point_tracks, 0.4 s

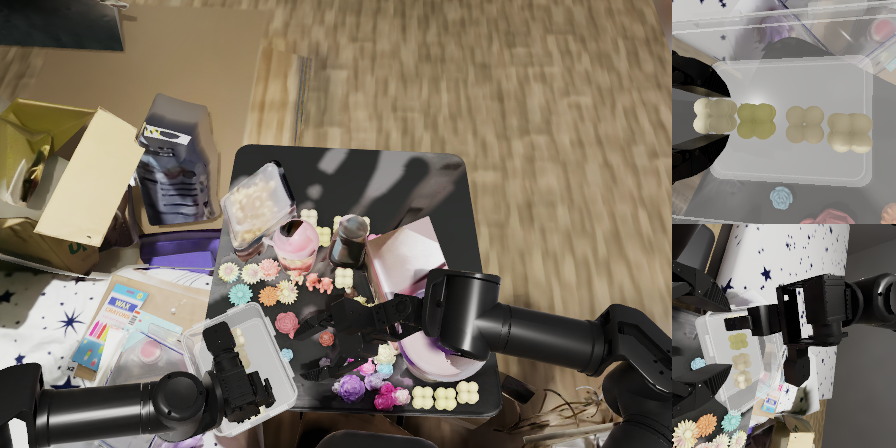R -61 238 952, -80 43 41, -21 -86 47, 62. L -166 367 1058, 1 49 87, 91 -37 20, 44. Camera 1137, 1 -49 -87
0: (356.9, 333.8, 0.902)
1: (306.4, 379.5, 0.932)
2: (298.0, 334.8, 0.971)
10: (243.0, 395.6, 0.953)
11: (267.7, 400.8, 1.064)
12: (237.7, 414.9, 1.052)

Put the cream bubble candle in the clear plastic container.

0: (356.8, 333.8, 0.902)
1: (306.5, 379.7, 0.932)
2: (298.0, 334.6, 0.972)
10: (242.8, 395.0, 0.954)
11: (263.6, 401.9, 1.064)
12: (241.3, 412.4, 1.055)
